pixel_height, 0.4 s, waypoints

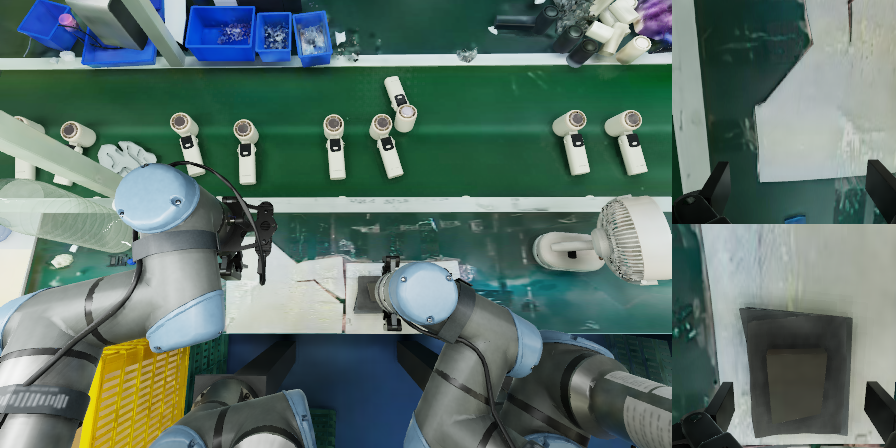R 108 674 0, 1 100 0, -2 0 -100, 87. L -191 598 98, 0 100 0, 0 0 -100, 88. Camera 739, -1 97 23, 100 1 0

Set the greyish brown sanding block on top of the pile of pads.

R432286131500500500501 L245244140
